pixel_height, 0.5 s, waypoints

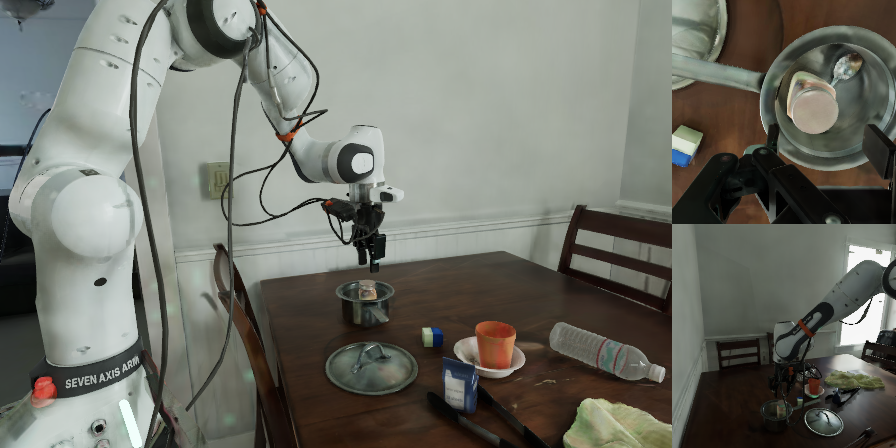R 71 326 970, 0 100 1, -38 -1 93, 65. Camera 482, -1 21 98, 100 4 0

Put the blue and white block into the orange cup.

R421282146499533500501
